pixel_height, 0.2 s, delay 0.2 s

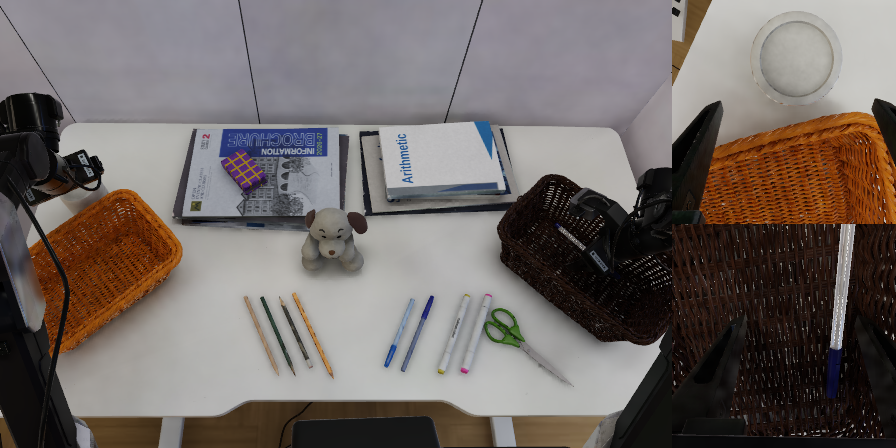R 460 824 403, -16 95 27, 78 -5 63, 71. L -440 732 483, -25 87 42, 86 0 51, 97. Camera 873, 1 87 49, 100 -2 0

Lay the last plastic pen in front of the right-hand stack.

R582255037501500499501 L069184140500500500502
